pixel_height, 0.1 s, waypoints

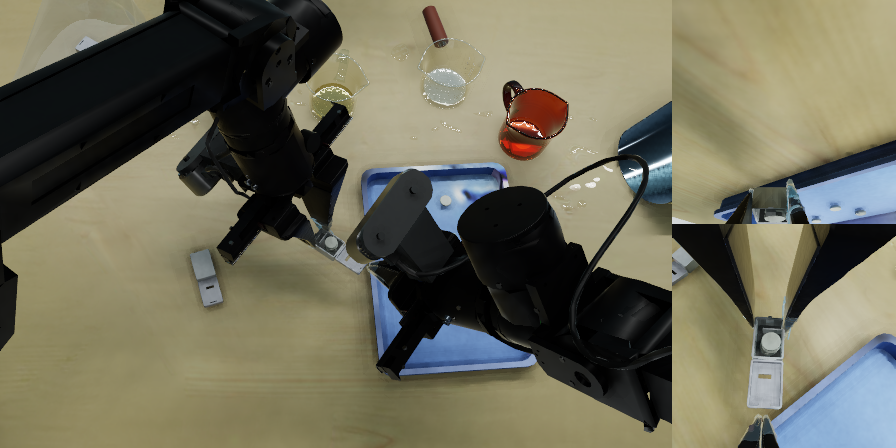R 66 653 237, -60 68 41, 57 1 82, 0. L 9 662 277, 33 91 -24, 57 1 82, 18. Camera 711, 4 92 40, 100 -4 0

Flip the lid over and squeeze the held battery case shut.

R380281036506500508500 L316233048500501500485
